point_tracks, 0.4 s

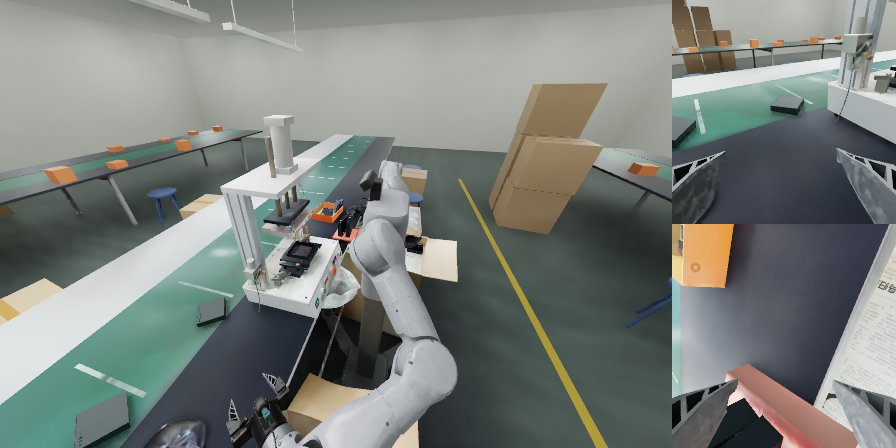R 129 -8 1557, -65 65 40, 76 55 34, 67. L -222 431 570, -67 -14 73, 72 -35 60, 83. Camera 857, 0 -85 -52
0: (366.2, 211.4, 1.509)
1: (349.7, 219.4, 1.542)
2: (358.8, 226.2, 1.571)
10: (271.7, 428.3, 0.483)
11: (268.2, 375.5, 0.601)
12: (230.3, 407.6, 0.539)

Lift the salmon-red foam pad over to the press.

0: (371.3, 214.3, 1.505)
1: (353.7, 219.7, 1.539)
2: (361.5, 227.9, 1.567)
